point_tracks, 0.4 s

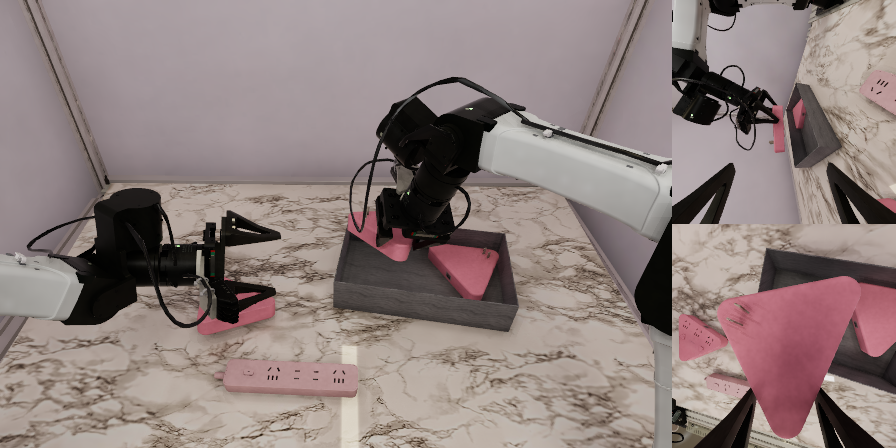R 97 28 693, -22 55 80, 97 10 20, 58. L -94 57 622, 97 2 25, -13 88 45, 91. Camera 632, 1 -77 -64
0: (427.6, 195.4, 0.596)
1: (374.1, 239.3, 0.685)
2: (421.2, 243.9, 0.701)
10: (179.9, 264.9, 0.592)
11: (267.2, 296.5, 0.647)
12: (272.5, 229.9, 0.598)

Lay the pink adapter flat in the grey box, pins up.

0: (400.3, 205.1, 0.658)
1: (384.9, 242.6, 0.762)
2: (406.0, 248.4, 0.754)
10: (97.6, 294.5, 0.598)
11: (186.4, 323.6, 0.670)
12: (193.3, 257.3, 0.634)
